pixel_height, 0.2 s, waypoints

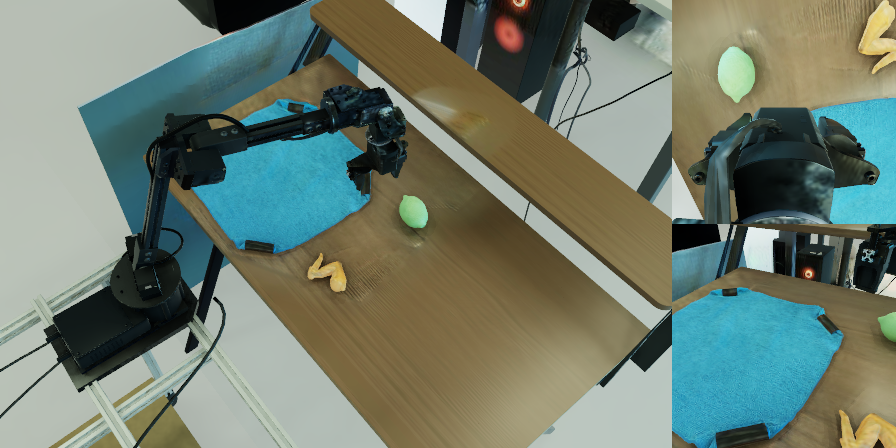R 62 864 675, 1 100 0, -90 1 -44, 55. Camera 980, 0 83 56, 100 0 0

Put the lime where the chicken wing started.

done
